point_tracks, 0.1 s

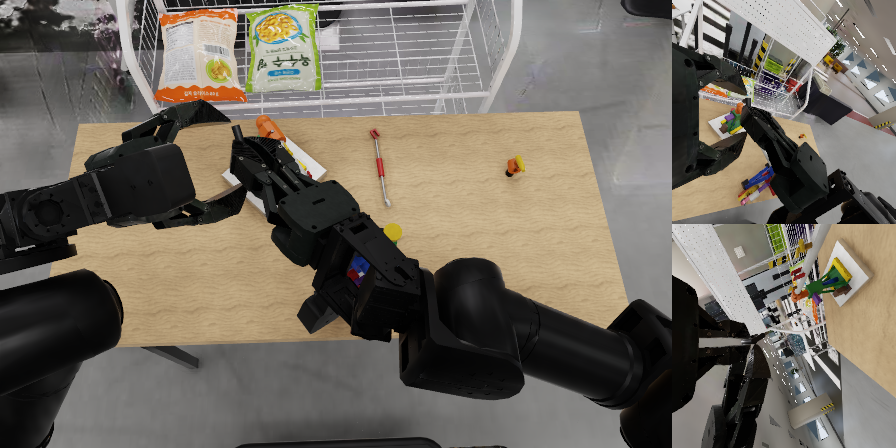R -110 -93 590, -63 -66 41, -74 34 -59, 8. L -116 -84 593, 55 -33 77, 27 94 21, 68. Camera 846, 0 -38 -92
0: (304.1, 210.8, 0.541)
1: (252.3, 141.6, 0.598)
2: (232.1, 147.4, 0.582)
10: (153.2, 178.5, 0.500)
11: (248.7, 188.2, 0.602)
12: (225.6, 115.4, 0.584)

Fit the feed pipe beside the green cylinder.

0: (304.1, 210.8, 0.541)
1: (249.5, 142.4, 0.596)
2: (235.1, 146.6, 0.584)
10: (131.0, 184.9, 0.482)
11: (233.3, 193.9, 0.584)
12: (208.8, 118.8, 0.565)
